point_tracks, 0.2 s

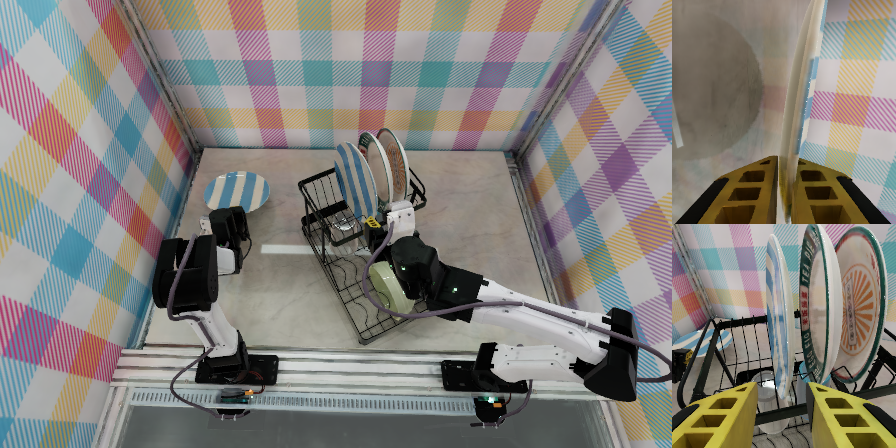R 96 -9 761, -29 -67 68, 96 -22 19, 32. L -293 -35 1061, -8 -55 83, -5 -83 -55, 5. Camera 962, -1 -53 -85
0: (403.9, 261.1, 0.680)
1: (369.3, 222.4, 0.757)
2: (391.7, 217.2, 0.766)
10: (232.1, 235.2, 0.961)
11: (237.8, 208.7, 1.054)
12: (239.5, 215.9, 1.068)

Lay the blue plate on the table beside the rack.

0: (402.4, 261.7, 0.684)
1: (368.9, 223.5, 0.763)
2: (391.4, 218.2, 0.771)
10: (230.6, 229.7, 0.949)
11: (235.0, 200.4, 1.034)
12: (236.5, 205.8, 1.046)
